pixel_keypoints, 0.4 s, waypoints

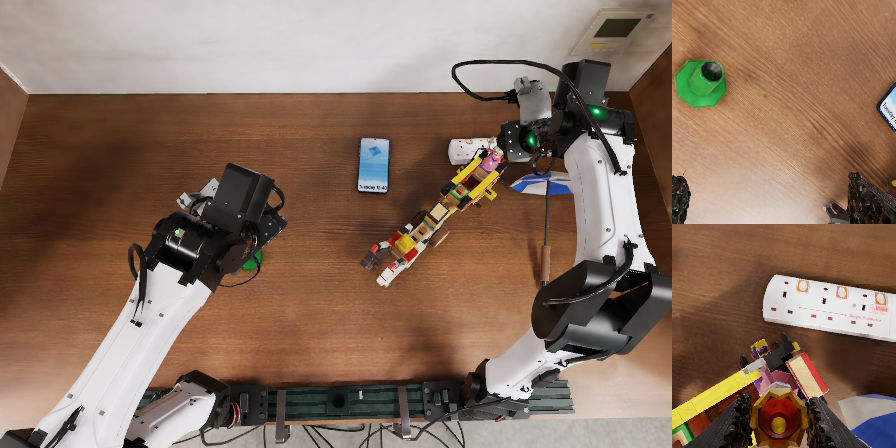R 331 -161 774, -10 -15 98, 98 -18 7, 23. L -140 13 684, 0 -6 100, 72 -69 -4, 74. Camera 860, 1 -39 -92

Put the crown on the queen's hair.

R704370519659381517676377517 L401521500437484500400538500
